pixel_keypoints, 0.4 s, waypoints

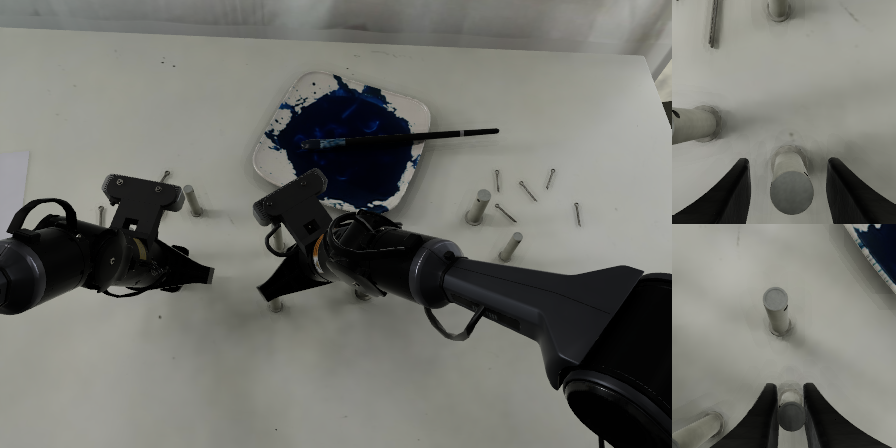R -42 43 729, -32 7 95, 81 -51 31, 13. L -222 54 724, 6 13 99, 98 18 -8, 39. Camera 716, 2 -49 -87

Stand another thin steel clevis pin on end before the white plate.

R499550505465560508478547502 L292551502354568501308554502
